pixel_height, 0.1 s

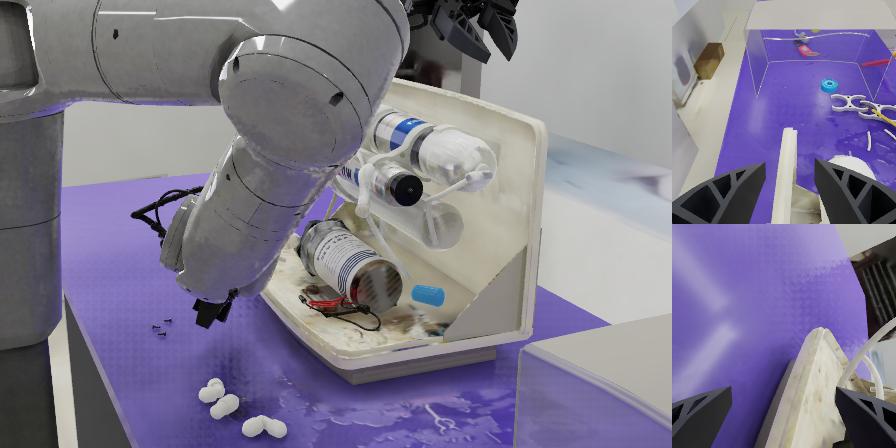R -120 394 1010, -6 45 89, 38 -81 44, 60. L 184 110 998, 36 56 -75, -91 1 -42, 40. Camera 468, 0 31 95, 100 -1 0

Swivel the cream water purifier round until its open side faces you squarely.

R236284067497499501501 L490058350501500502501
